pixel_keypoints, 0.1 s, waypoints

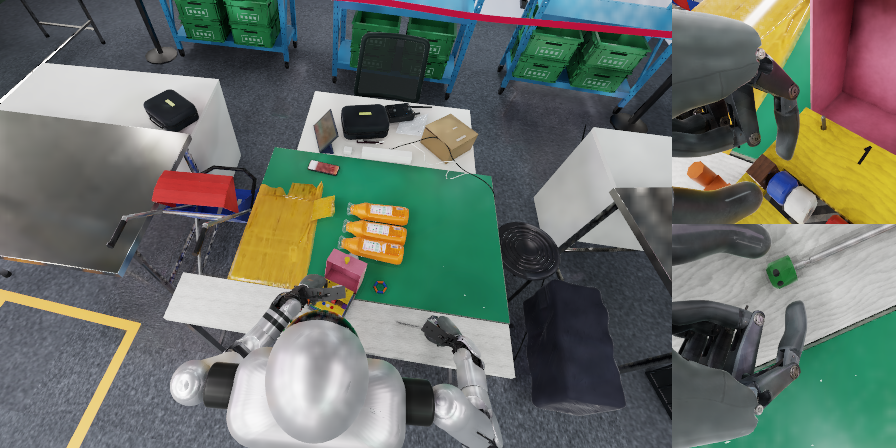R 355 404 1307, -61 20 77, 11 -94 32, 33, tips 17 100 121, 8 133 140, -4 97 79, -24 102 82, -45 98 76. L -50 270 1320, 33 47 82, -45 84 -30, 22, tips 3 -106 115, -4 -127 140, -11 -95 78, -31 -98 78, -52 -94 71. Camera 1341, 3 -54 -84

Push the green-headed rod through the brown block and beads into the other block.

R615655511589662512589646509t500500500i500499500r500500500 L476588500484611499491593501t500500500i500500500
